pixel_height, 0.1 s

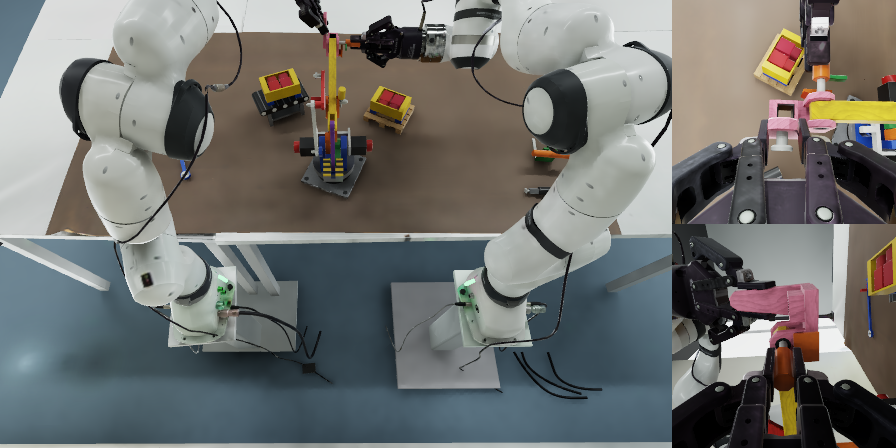R 37 686 826, -100 -3 2, -3 100 -8, 17. L -44 663 860, 48 88 -4, 1 -5 -100, 27. Camera 982, -2 91 42, 100 2 0

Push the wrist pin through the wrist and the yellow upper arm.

R350042297486497501484 L323026319500500500473
